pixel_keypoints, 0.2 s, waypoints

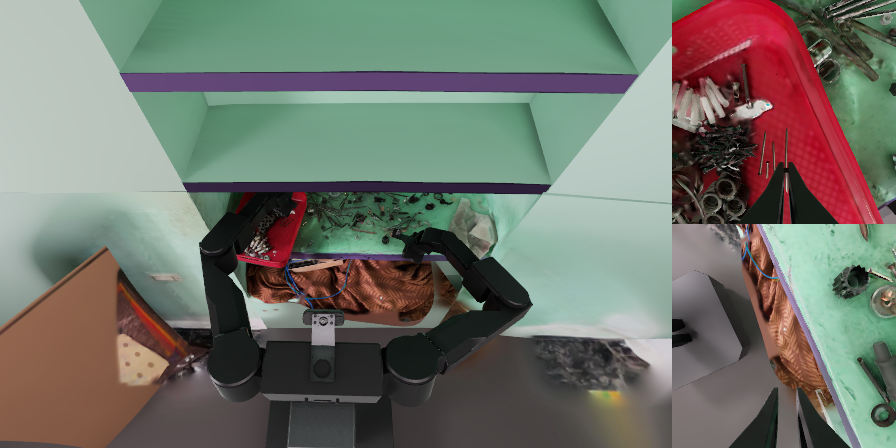R 259 115 1340, -33 38 87, 43 -76 49, 13. L -191 -50 1441, 18 33 93, 79 51 -34, 3. Camera 1258, 0 -54 -84

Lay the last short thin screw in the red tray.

R586530500566553498570539502 L444470516454489516452486513
